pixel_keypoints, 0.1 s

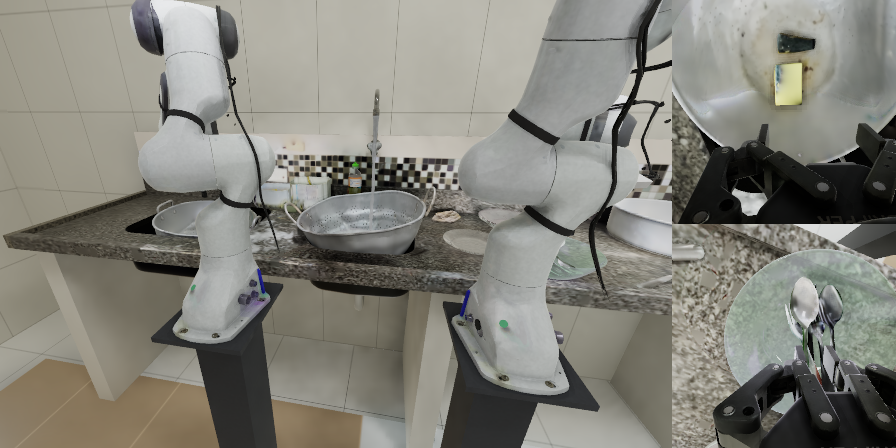R 645 19 800, 0 93 36, -99 6 -14, 25. L -509 -124 1184, 2 91 41, 37 -39 84, 88. Camera 628, 0 -93 -37

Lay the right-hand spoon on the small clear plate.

R740449506733510508720511507 L373413500388450500369462500
